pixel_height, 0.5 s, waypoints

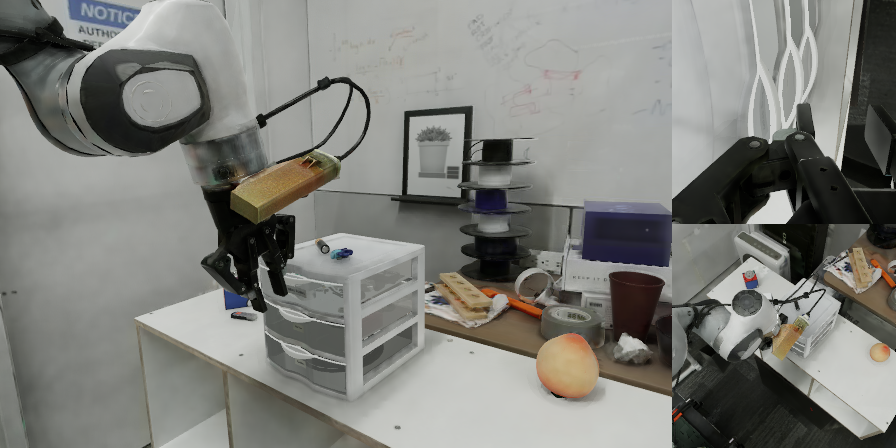R -95 194 524, 16 96 22, -60 27 -75, 36. Camera 339, -1 19 98, 100 4 0

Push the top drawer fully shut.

R272295146498501500501
